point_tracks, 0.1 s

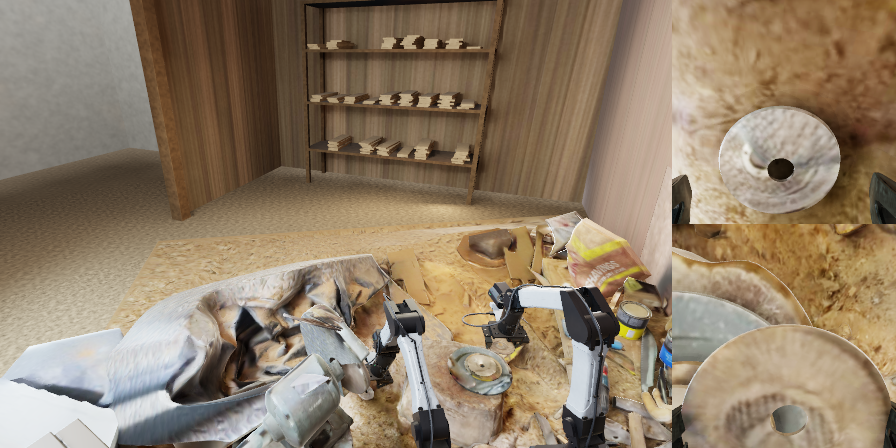R 567 415 1293, 5 79 61, 100 -1 -6, 91. L 123 614 1427, -34 81 47, 89 12 43, 89. Camera 998, 0 -91 -41
0: (509.0, 322.5, 1.221)
1: (484.4, 344.6, 1.297)
2: (517.4, 344.8, 1.290)
10: (380.9, 365.8, 1.371)
11: (380.4, 385.0, 1.451)
12: (355.8, 386.8, 1.404)

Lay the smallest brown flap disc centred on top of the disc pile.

0: (502.1, 325.2, 1.203)
1: (479.8, 347.1, 1.281)
2: (509.1, 346.6, 1.276)
10: (380.9, 366.8, 1.371)
11: (380.3, 386.3, 1.450)
12: (355.7, 387.6, 1.404)
